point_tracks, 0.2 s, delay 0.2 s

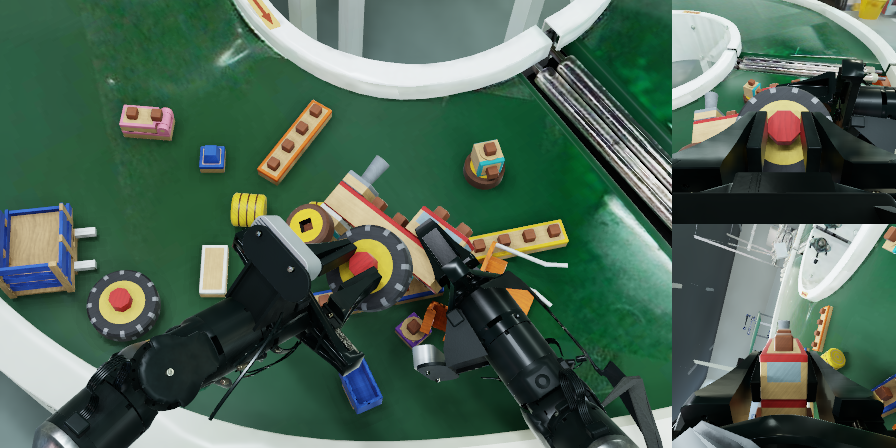R 100 11 944, -49 -73 47, 34 34 88, 31. L 23 38 848, 73 -36 58, 63 68 -37, 24. Camera 1019, 0 -43 -90
0: (496.1, 323.1, 0.888)
1: (424.2, 226.2, 0.922)
2: (436.3, 241.9, 0.967)
10: (261.5, 317.2, 0.778)
11: (375.0, 280.2, 0.840)
12: (345.4, 247.9, 0.856)

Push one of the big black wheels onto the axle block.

0: (496.3, 323.1, 0.888)
1: (428.0, 231.2, 0.936)
2: (432.8, 237.4, 0.953)
10: (269.3, 326.3, 0.790)
11: (376.3, 285.1, 0.853)
12: (363.7, 269.9, 0.861)
